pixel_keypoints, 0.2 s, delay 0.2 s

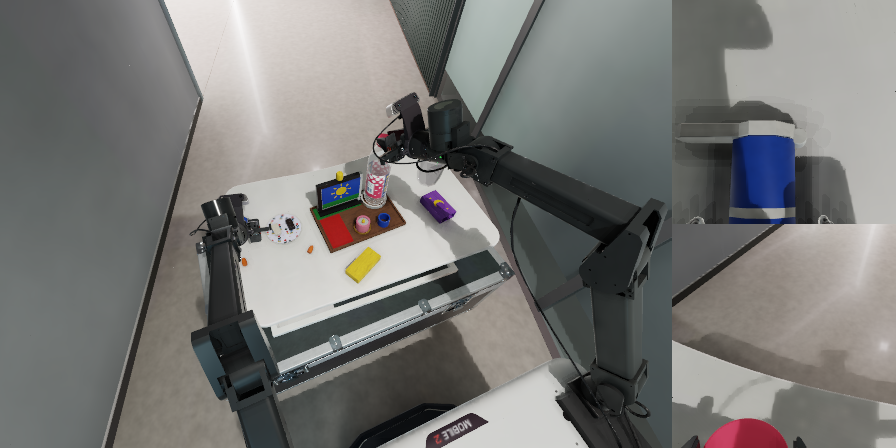R 119 -205 710, -56 -35 75, 78 -52 34, 30. L -262 18 830, -13 -9 99, 98 -15 11, 41. Camera 709, 0 -56 -83

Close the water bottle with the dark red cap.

R588386501547378509553372495 L399518500420507500395512499
